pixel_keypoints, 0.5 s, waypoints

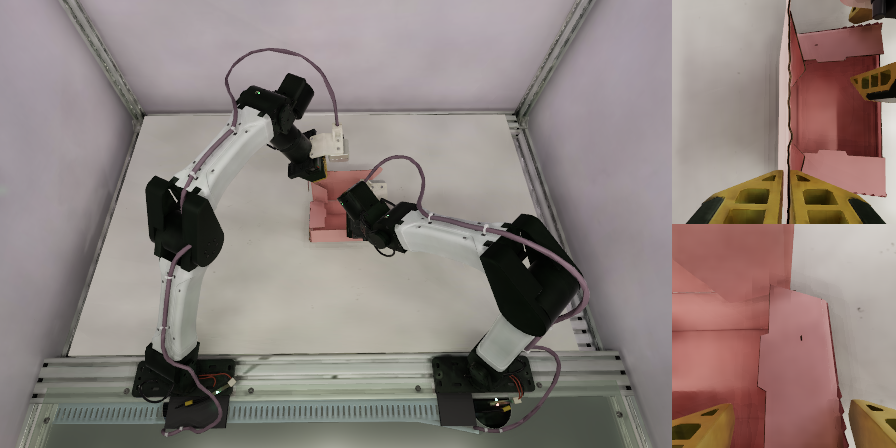R 80 -5 905, -2 -11 99, 100 -2 1, 57. L -31 -112 855, 47 40 78, 3 88 -47, 1. Camera 852, 0 -49 -87

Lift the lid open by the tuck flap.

R539506505516498504552496504 L456379497486427500485420496
